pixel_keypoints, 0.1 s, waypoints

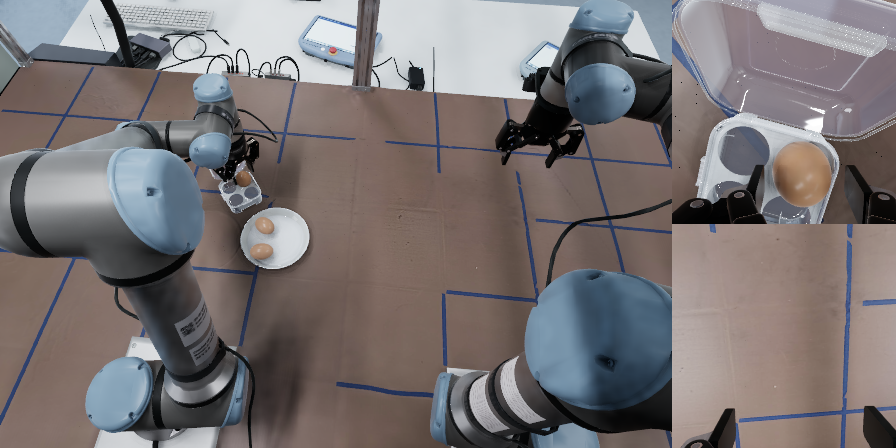R 404 -129 812, 3 57 82, 99 10 -10, 88. L -262 -138 1063, -1 47 88, 69 -63 35, 57. Camera 933, 1 -47 -88

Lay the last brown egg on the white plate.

R711344500 L397389504417419502398440505
